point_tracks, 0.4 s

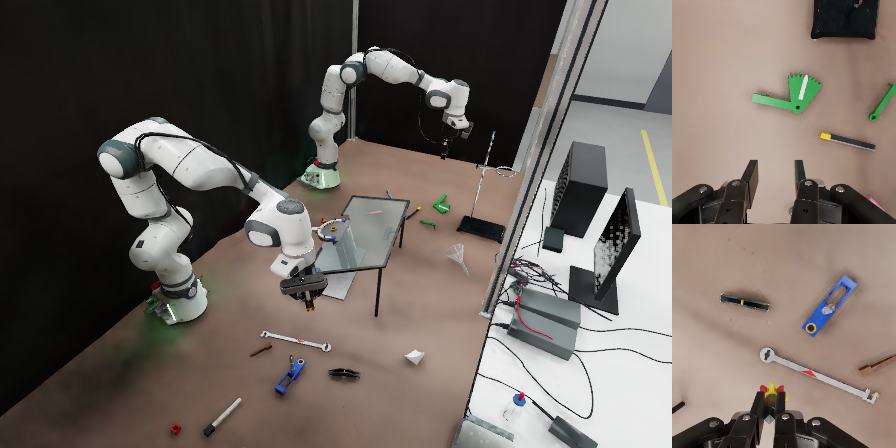R -81 239 1162, 10 81 57, -99 15 -3, 12. L 529 -335 1861, -4 78 62, -45 54 -71, 34. Camera 1122, 0 -80 -60
0: (303.4, 273.6, 1.093)
1: (314.7, 301.8, 1.162)
2: (304.2, 303.4, 1.161)
10: (449.9, 132.4, 1.787)
11: (443.0, 157.6, 1.842)
12: (445.8, 153.0, 1.880)

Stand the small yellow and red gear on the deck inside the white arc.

0: (306.9, 254.2, 1.132)
1: (316.0, 283.8, 1.198)
2: (309.7, 284.9, 1.197)
10: (449.9, 132.4, 1.787)
11: (443.0, 157.6, 1.842)
12: (445.8, 153.1, 1.880)
